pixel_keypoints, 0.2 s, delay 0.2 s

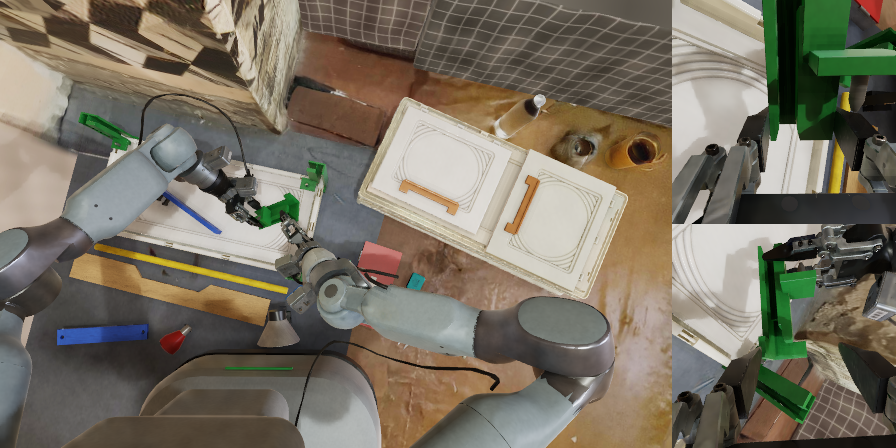R -113 -8 912, -43 -53 73, -48 -55 -68, 63. L -202 -15 1009, 50 49 71, 2 81 -58, 45. Camera 1137, -2 -9 -100

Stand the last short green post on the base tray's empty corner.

R472544522464514521443485515 L394455499425496512426488486
